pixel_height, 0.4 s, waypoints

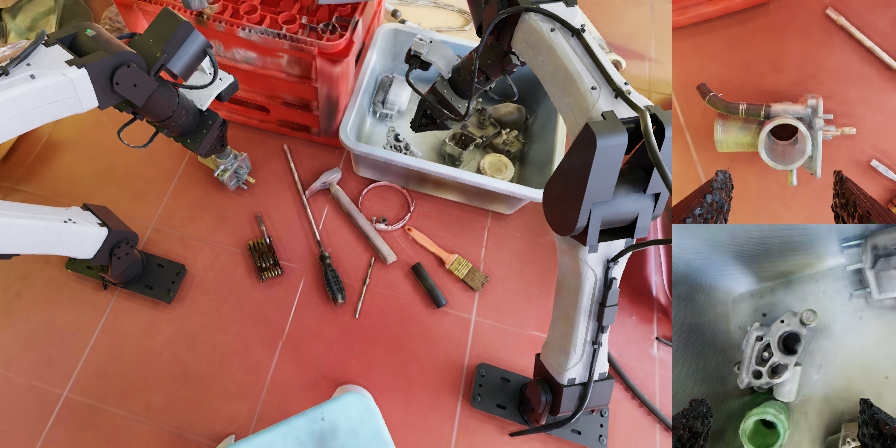R 157 594 474, -46 89 5, 49 20 85, 71. L -205 593 421, 19 95 26, 83 -2 -55, 50. Camera 728, 1 91 41, 100 -1 0

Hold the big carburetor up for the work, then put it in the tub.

R416124119493496502501 L210139134500500500499
